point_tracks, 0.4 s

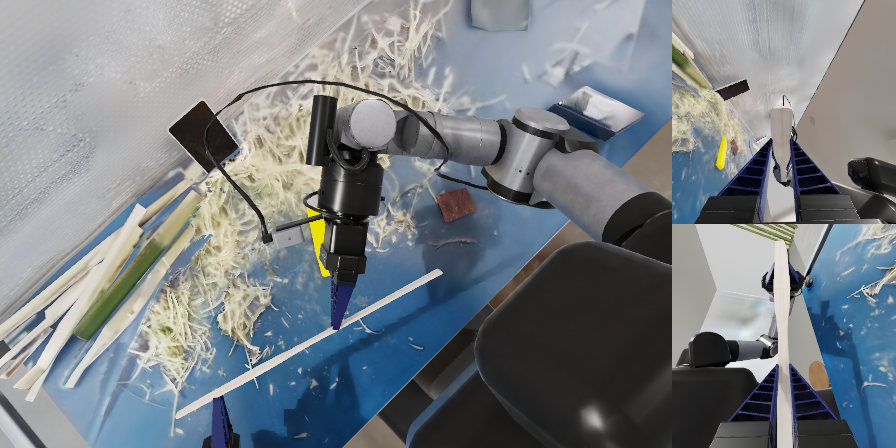R -2 142 756, -19 98 8, -14 -11 98, 17. L -172 253 744, -9 -99 -12, 14 11 -98, 26. Camera 979, -1 -17 -98
0: (350.1, 241.2, 0.746)
1: (336.4, 325.3, 0.738)
2: (333.0, 317.9, 0.774)
10: (226.6, 477.6, 0.759)
11: (215.1, 407.2, 0.722)
12: (218.0, 393.0, 0.767)

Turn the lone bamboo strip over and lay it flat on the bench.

0: (350.1, 241.2, 0.746)
1: (339.3, 331.5, 0.710)
2: (330.6, 312.8, 0.801)
10: (226.6, 477.6, 0.759)
11: (215.9, 403.0, 0.734)
12: (217.2, 396.9, 0.754)
